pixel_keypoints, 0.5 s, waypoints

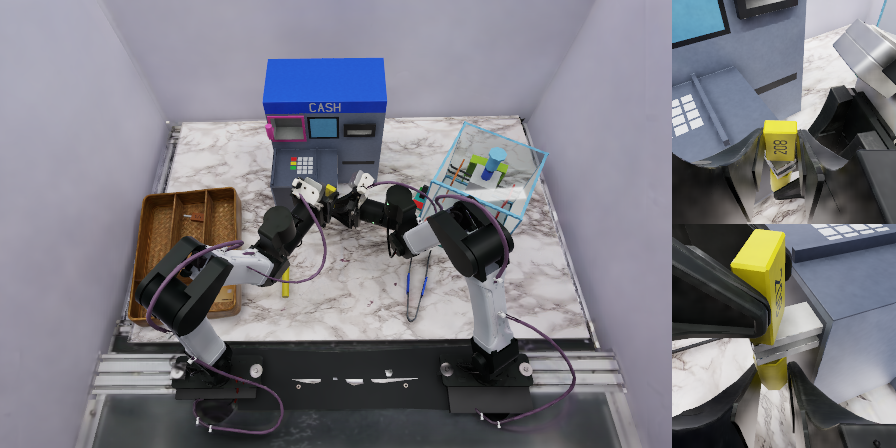R -12 -44 1037, -93 -29 21, 36 -83 43, 20. L -17 -77 961, 55 -76 36, 84 48 -27, 24. Camera 979, -1 -49 -87

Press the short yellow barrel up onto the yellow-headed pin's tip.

R539495501491488498499462504 L464510502501461502484447505
